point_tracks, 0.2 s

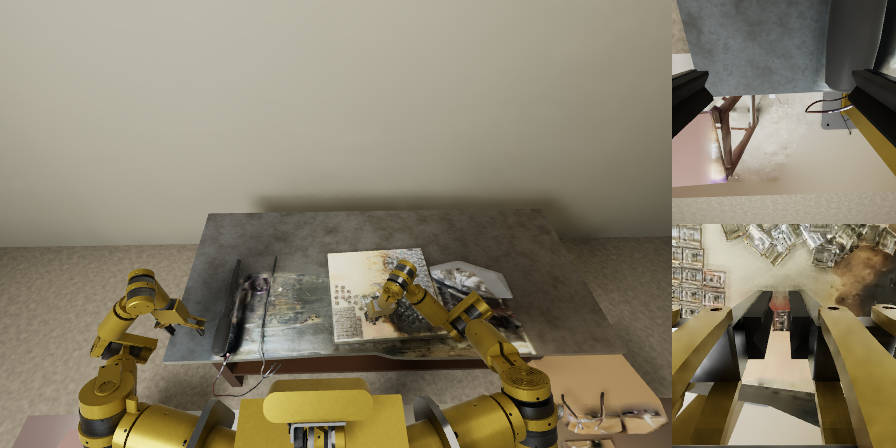R 147 373 1274, -5 48 88, 98 -16 15, 12. L -522 389 1146, -1 65 76, 100 1 0, 91. Camera 1255, 1 -65 -76
0: (378.6, 311.3, 1.168)
1: (369.6, 319.6, 1.271)
2: (377.4, 317.9, 1.276)
10: (176.4, 319.2, 1.056)
11: (204.5, 333.9, 1.146)
12: (173.2, 333.6, 1.147)

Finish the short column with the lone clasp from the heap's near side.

0: (378.8, 309.9, 1.160)
1: (371.1, 317.9, 1.264)
2: (376.0, 316.9, 1.267)
